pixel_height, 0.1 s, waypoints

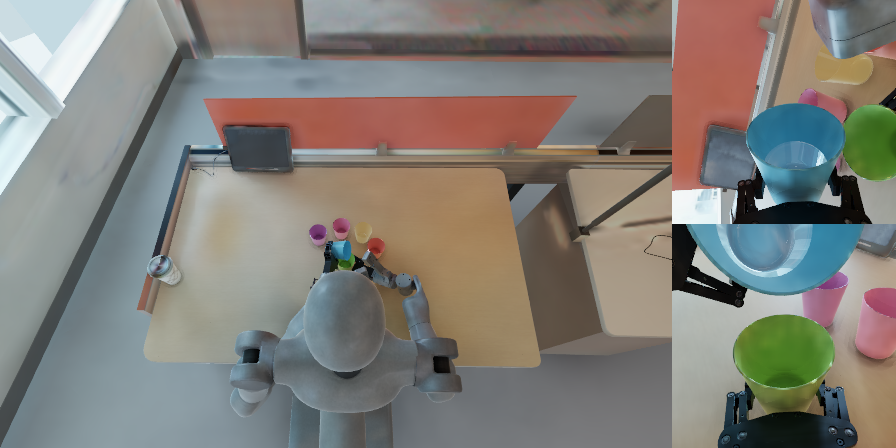R 36 1316 527, -85 29 43, 45 0 89, 60. L -16 1194 539, 13 34 93, 31 88 -36, 61. Camera 1366, 0 88 48, 100 0 0

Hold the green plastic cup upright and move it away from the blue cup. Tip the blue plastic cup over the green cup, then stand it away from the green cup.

R346265050500501500459 L331250167490500466458
